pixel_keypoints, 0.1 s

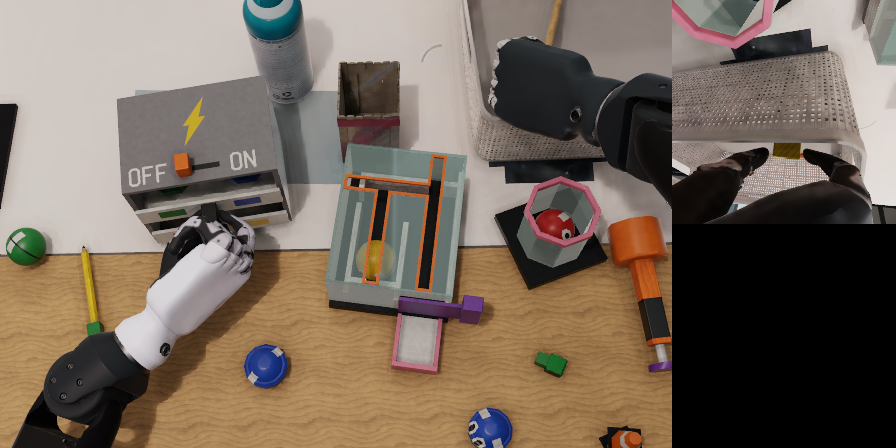R 209 -135 855, 30 -17 94, -95 -13 28, 30, tips -16 94 167, -16 146 178, -33 104 137, -39 104 115, -53 104 115. L -131 -6 868, -10 -67 74, 98 -21 -7, 15, tips 42 111 146, 41 157 144, 50 117 107, 63 116 91, 86 113 82. Camera 876, -6 -38 -92

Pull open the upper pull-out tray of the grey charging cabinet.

R692309500728309499673302501t500500500 L376623500388492500367499499t500499500i500501500r500500500
